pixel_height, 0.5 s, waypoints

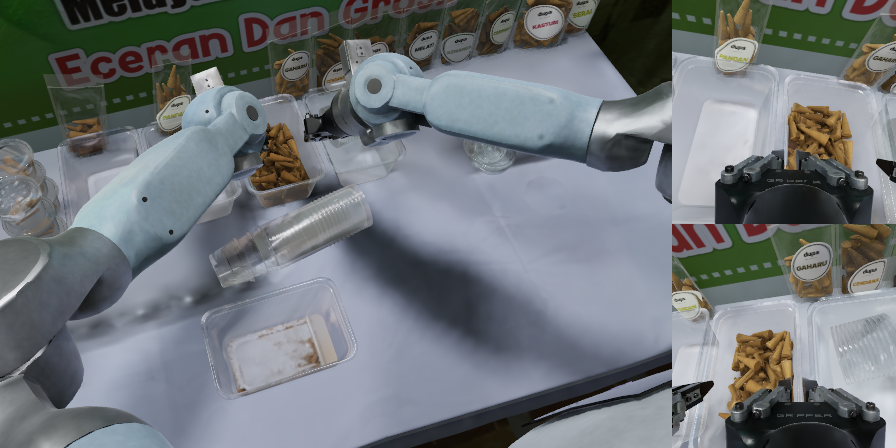R -34 790 667, -37 83 43, 91 23 33, 13. L -146 788 628, -7 84 54, 93 -14 34, 14. Camera 872, 1 85 53, 100 -1 0

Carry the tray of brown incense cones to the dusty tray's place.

R308140069500500500499 L243157069500500500499
